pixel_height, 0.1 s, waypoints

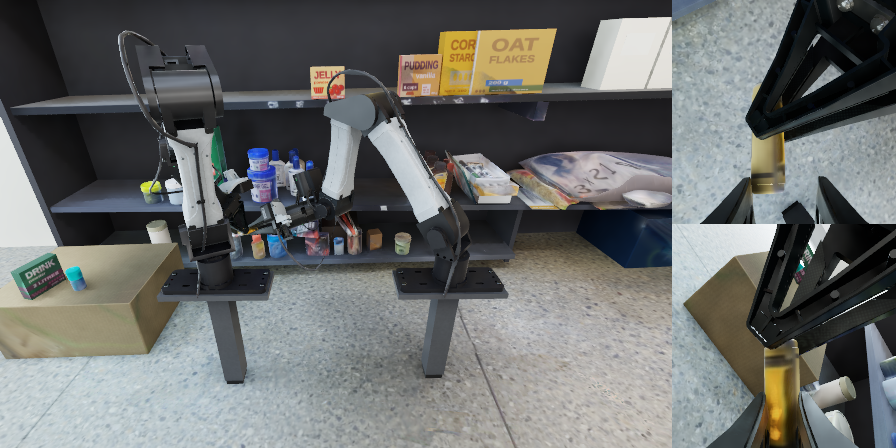R -212 419 769, -95 27 -18, -32 -78 54, 16. L -237 398 738, 42 87 26, 83 -25 -50, 32. Camera 439, 0 46 89, 100 0 0

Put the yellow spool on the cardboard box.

R253230020500501500493 L240230031502497502499
